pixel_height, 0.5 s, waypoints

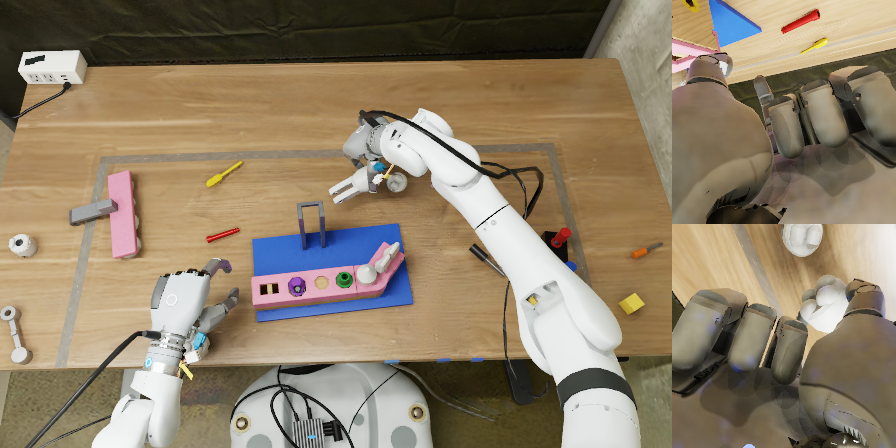R 69 947 544, 33 94 -6, 33 -17 -93, 46, tips -68 -137 229, -65 -196 230, -31 -146 129, -10 -149 126, 9 -156 117. L -194 942 321, 31 81 50, -31 -41 86, 28, tips -51 146 218, -50 184 219, -20 149 122, 1 151 118, 20 157 110. Camera 1036, 0 91 42, 100 0 0

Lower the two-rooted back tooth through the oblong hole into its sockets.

R316150165546461500454t500500500i500500500r500500500 L233272066456515481502t500501500i500499500
